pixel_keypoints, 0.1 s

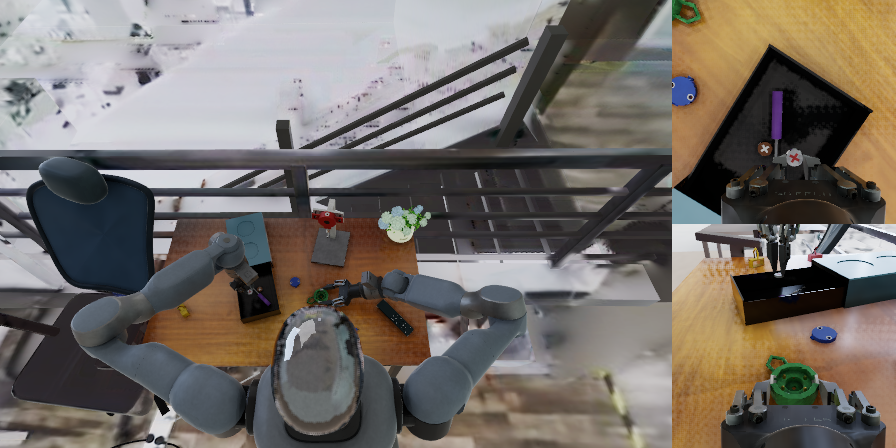R -51 266 1329, -85 22 47, 9 -83 55, 52. L -311 241 1293, 0 55 83, -68 61 -40, 19. Camera 1268, -1 -55 -84

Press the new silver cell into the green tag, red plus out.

R514601500486613509486602491 L416574484420599489425594482
